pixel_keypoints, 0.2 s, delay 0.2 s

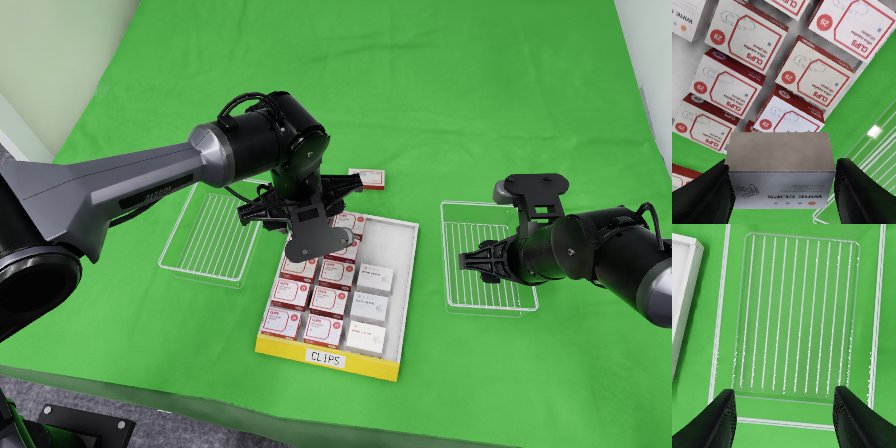R 232 54 627, -4 17 98, 100 -3 4, 50. L -44 -3 657, 2 39 92, -96 28 -10, 51. Camera 689, 0 -52 -85

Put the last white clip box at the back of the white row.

R709545500644559500689557500 L502443501485491514526484501
